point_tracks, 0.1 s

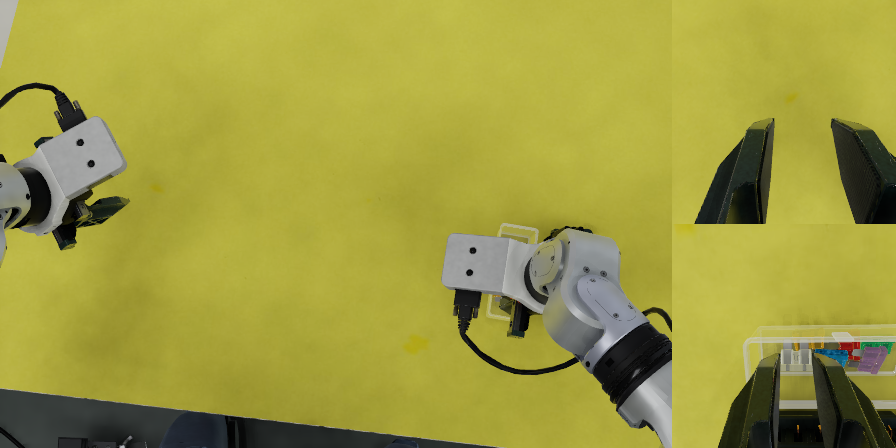R 170 68 974, -18 20 96, 18 -96 23, 17. L -208 -35 926, 47 -11 88, 48 87 -14, 31. Camera 992, 0 -21 -98
0: (558.4, 275.3, 0.858)
1: (507.5, 312.5, 0.970)
2: (512.7, 275.3, 0.978)
10: (14.4, 198.5, 0.821)
11: (123.8, 210.2, 0.922)
12: (99.3, 163.1, 0.930)

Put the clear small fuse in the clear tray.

0: (559.5, 273.6, 0.857)
1: (510.1, 300.6, 0.970)
2: (512.9, 280.6, 0.975)
10: (14.7, 198.3, 0.821)
11: (124.2, 210.4, 0.922)
12: (99.5, 162.6, 0.930)
